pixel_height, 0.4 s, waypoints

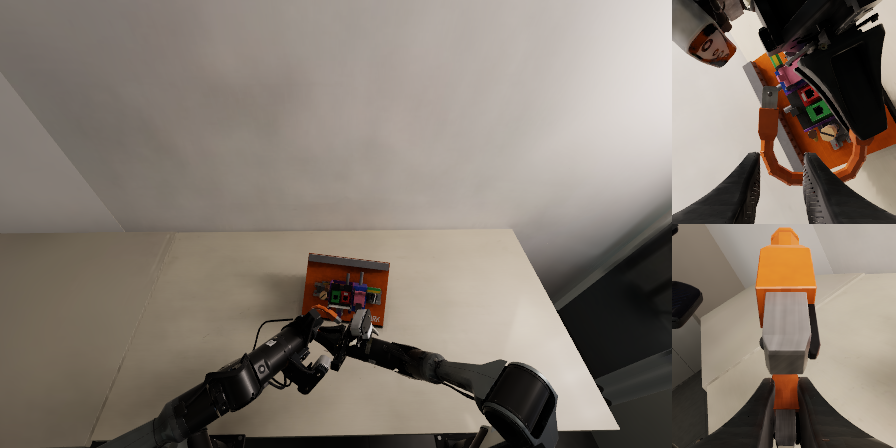R -26 720 287, -94 10 32, 32 47 82, 14. L -35 637 272, 50 54 67, -50 82 -29, 26. Camera 926, 2 74 67, 100 -2 0

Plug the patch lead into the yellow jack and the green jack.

R348337221527501491486 L300327282452457462501
